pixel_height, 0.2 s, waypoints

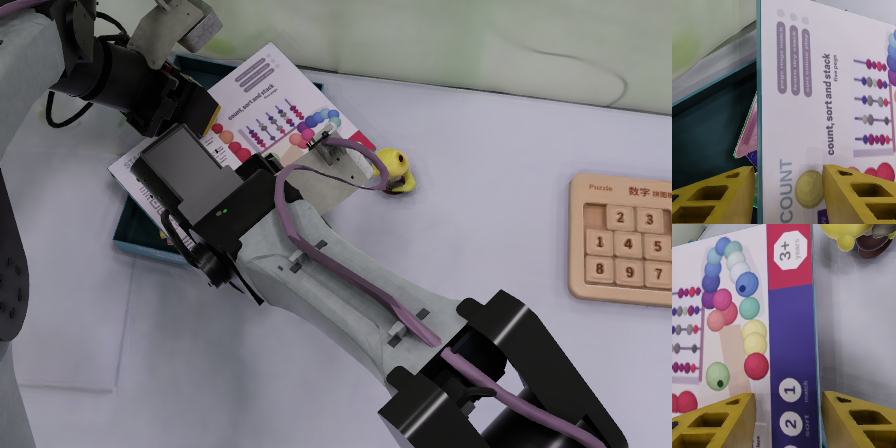R -45 766 316, 19 81 55, 63 33 -70, 33. L -141 765 421, 60 78 16, 63 -34 -69, 34. Camera 817, 0 94 35, 100 0 0

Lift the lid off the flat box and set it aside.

R290202048499500500501 L199105052500500500499
